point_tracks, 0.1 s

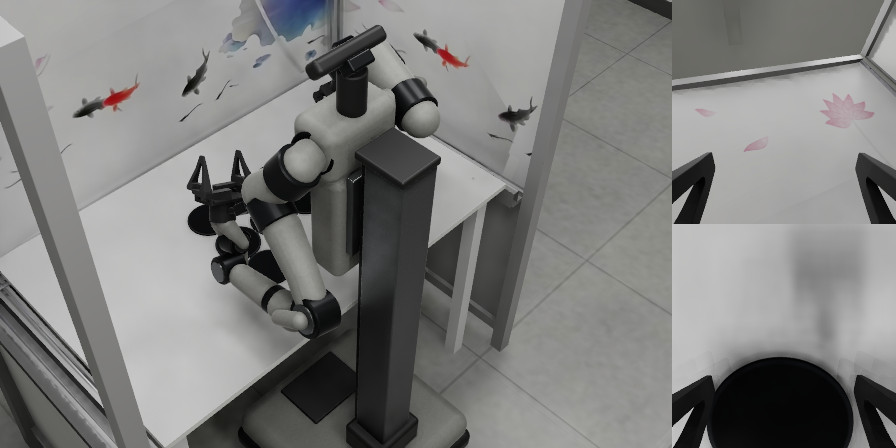R 0 -331 2459, -14 51 85, 81 -43 40, 90. L -243 -139 1816, 0 -96 -27, 73 -18 65, 89. Base. Camera 1573, 0 -69 -72
0: (342.1, 80.5, 2.357)
1: (320.2, 115.3, 2.437)
2: (351.3, 100.8, 2.481)
10: (222.8, 213.3, 1.849)
11: (241.6, 154.9, 1.852)
12: (198.9, 161.8, 1.781)
base: (0.000, 0.000, 0.000)

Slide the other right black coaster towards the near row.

0: (341.2, 81.7, 2.366)
1: (319.4, 116.2, 2.446)
2: (350.3, 101.8, 2.490)
10: (222.7, 213.3, 1.849)
11: (241.5, 154.9, 1.852)
12: (198.9, 161.8, 1.781)
